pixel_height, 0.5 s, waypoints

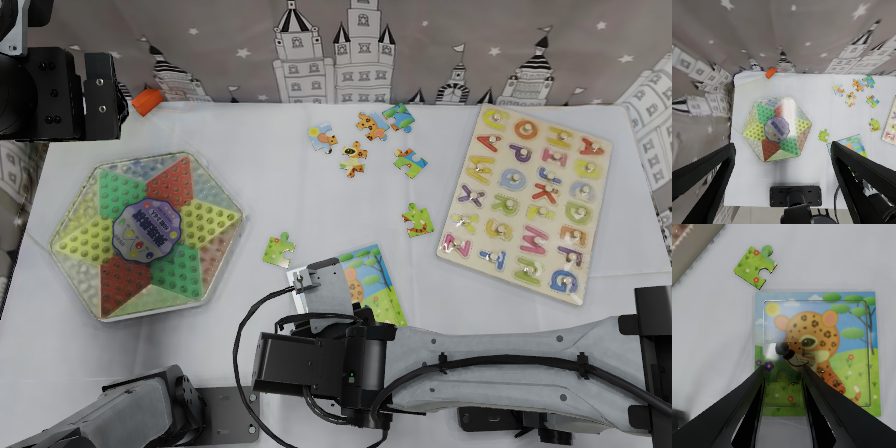R -5 654 101, -16 88 44, 95 2 32, 39. L -244 370 251, -2 88 47, 100 0 5, 98. Camera 684, 1 94 35, 100 -1 0

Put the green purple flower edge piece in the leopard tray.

R322319030506501506496 L063108314
